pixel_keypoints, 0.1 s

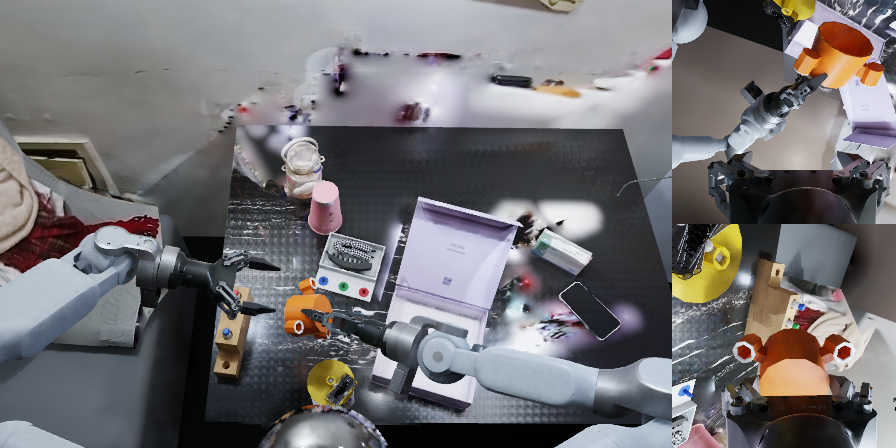R -43 184 1200, -82 -18 55, -51 -23 -83, 79. L -105 120 1060, 97 20 16, 1 -64 77, 101. Camera 1344, 1 -49 -87

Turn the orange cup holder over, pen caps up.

R532662499486634477474628502 L376579500444560501440634495
